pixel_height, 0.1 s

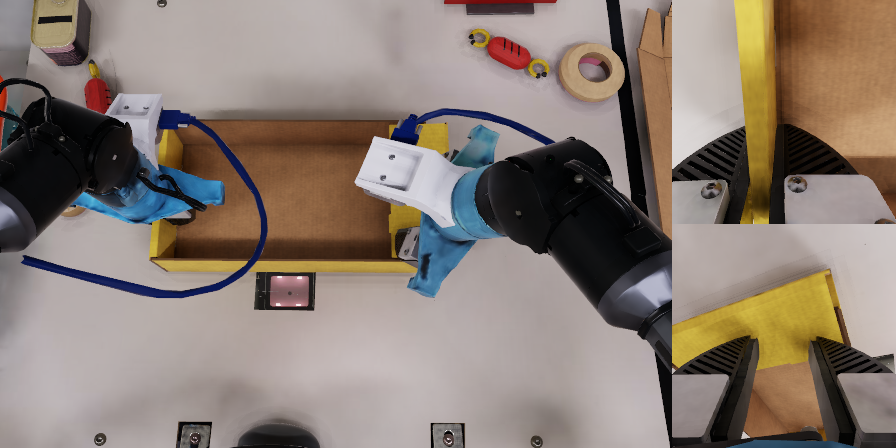R 83 603 177, -24 95 20, -39 10 -91, 38. L -202 660 196, 1 100 7, 100 -1 -1, 10. Camera 834, -1 96 27, 100 1 0

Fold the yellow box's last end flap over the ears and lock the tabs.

R422221228505523498501 L167215174500500500490
